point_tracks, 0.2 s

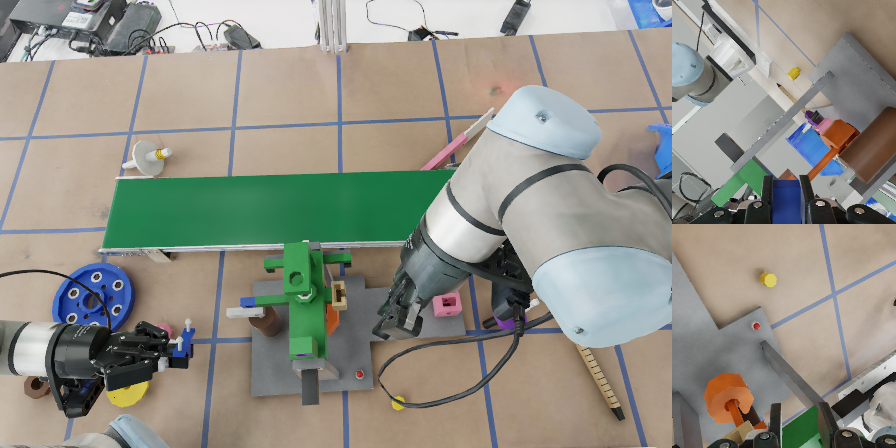R 63 122 547, -34 66 67, -27 61 -74, 28. L -227 195 641, 99 7 8, -5 -34 94, 20. Camera 807, -5 -40 -91
0: (432.7, 264.1, 0.467)
1: (389.3, 306.2, 0.565)
2: (382.1, 335.8, 0.529)
10: (98.1, 351.9, 0.631)
11: (186.1, 347.7, 0.659)
12: (178.4, 364.8, 0.622)

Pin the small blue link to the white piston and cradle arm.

0: (413.6, 319.2, 0.527)
1: (372.8, 335.9, 0.632)
2: (377.4, 369.3, 0.605)
10: (138.7, 364.2, 0.651)
11: (220.1, 358.8, 0.659)
12: (216.3, 362.5, 0.639)
